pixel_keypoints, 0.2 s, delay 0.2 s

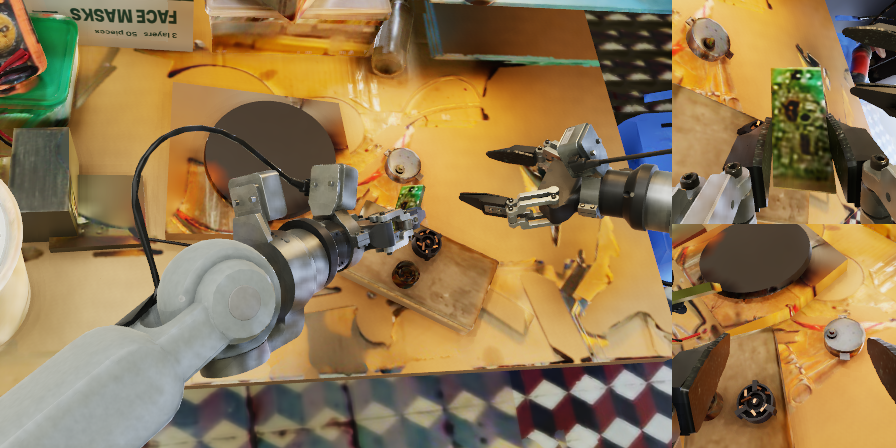R 166 -56 840, -82 -16 55, 50 -67 56, 79. L 78 -8 806, 58 -20 79, 79 -9 -61, 30. Camera 847, 18 -40 -90

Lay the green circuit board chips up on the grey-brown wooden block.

R718427526607455544642382534 L519531519569498544553494517
